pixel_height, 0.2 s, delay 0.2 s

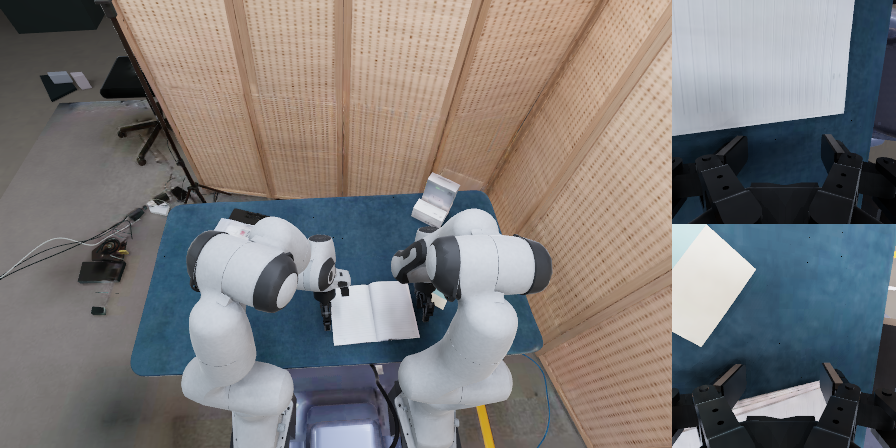R 305 1199 457, 5 88 -47, 9 -47 -88, 60. L -32 1200 426, 5 88 -47, 10 -47 -88, 60. Camera 1227, 0 82 57, 100 0 0

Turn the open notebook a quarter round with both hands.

R414313023499501499501 L333320025498503500501
